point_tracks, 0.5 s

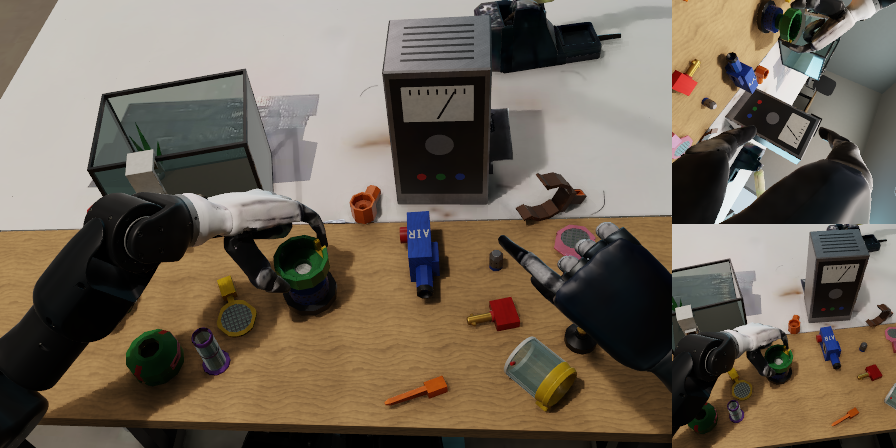R 169 35 625, -54 -27 80, -60 -54 -59, 57, tips -18 66 182, -20 143 190, -26 87 129, -44 91 126, -64 96 121. L -40 46 803, 51 74 44, 59 -68 44, 62, tips 9 84 159, 8 170 163, 19 114 109, 37 109 105, 54 114 103. Camera 710, -14 -63 -76
0: (646.1, 312.8, 0.529)
1: (544.4, 284.0, 0.647)
2: (506.0, 240.5, 0.602)
3: (-0.018, 0.066, 0.182)
4: (-0.020, 0.143, 0.190)
5: (-0.026, 0.087, 0.129)
6: (-0.044, 0.091, 0.126)
7: (-0.064, 0.096, 0.121)
10: (242.0, 184.8, 0.750)
11: (322.8, 240.0, 0.821)
12: (279.3, 289.9, 0.785)
13: (0.009, 0.084, 0.159)
14: (0.008, 0.170, 0.163)
15: (0.019, 0.114, 0.109)
16: (0.037, 0.109, 0.105)
17: (0.054, 0.114, 0.103)

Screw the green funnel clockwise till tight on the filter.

0: (646.0, 312.8, 0.529)
1: (545.4, 285.3, 0.649)
2: (504.7, 239.0, 0.600)
3: (-0.018, 0.067, 0.182)
4: (-0.020, 0.142, 0.190)
10: (234.0, 203.4, 0.736)
11: (309.5, 256.5, 0.809)
12: (299.1, 283.0, 0.788)
16: (0.036, 0.109, 0.105)
